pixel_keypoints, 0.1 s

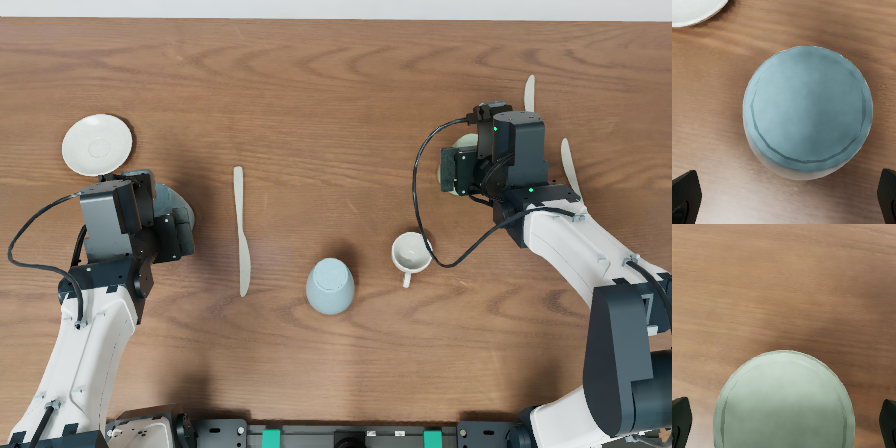R 216 -109 901, -10 -39 92, 99 -12 6, 91. L -275 1 851, -11 -28 95, 99 -14 7, 85. Camera 899, 1 -34 -94

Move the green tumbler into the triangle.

R661432511598403509668391510 L291559444351501448274514450
